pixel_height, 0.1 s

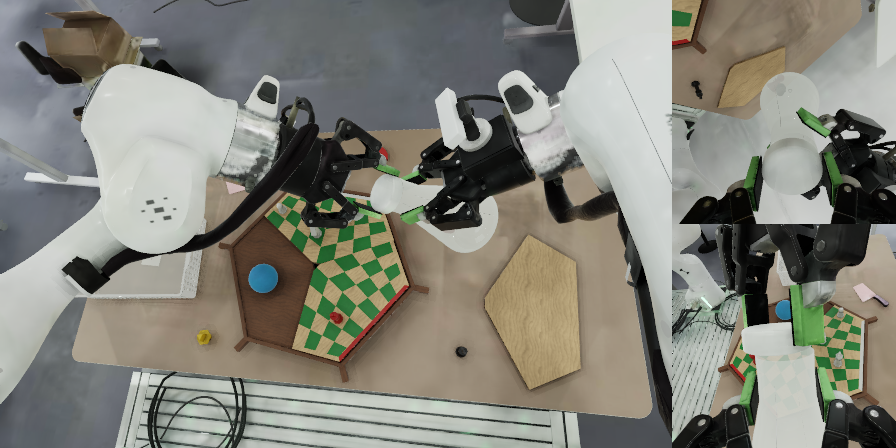R 0 533 230, -86 51 -10, -4 13 99, 48. L -33 498 232, 73 68 -5, 48 -46 74, 52. Camera 853, -18 92 35, 98 19 0

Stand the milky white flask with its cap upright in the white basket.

R411202315500500500460 L379190359500500500460
